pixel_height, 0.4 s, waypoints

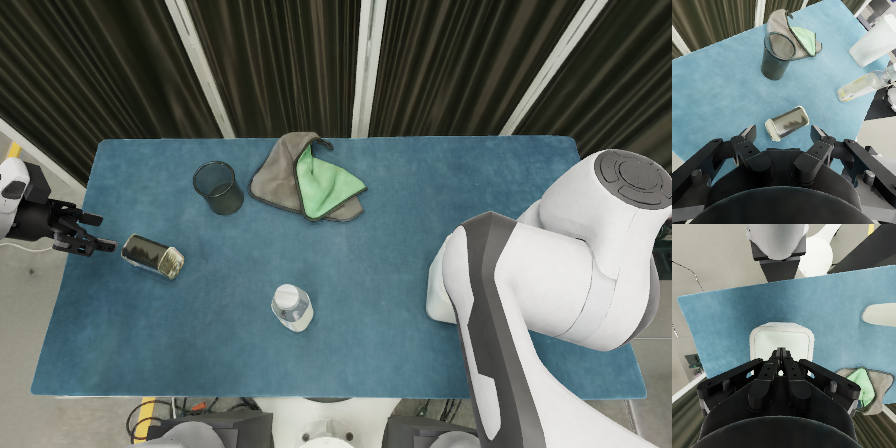R 257 635 173, -1 100 -1, -99 0 16, 1. L -443 716 287, 55 83 12, 63 -32 -71, 85. Camera 869, 0 92 39, 100 0 0

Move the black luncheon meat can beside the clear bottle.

R497280234500500500499 L093230132535597483501
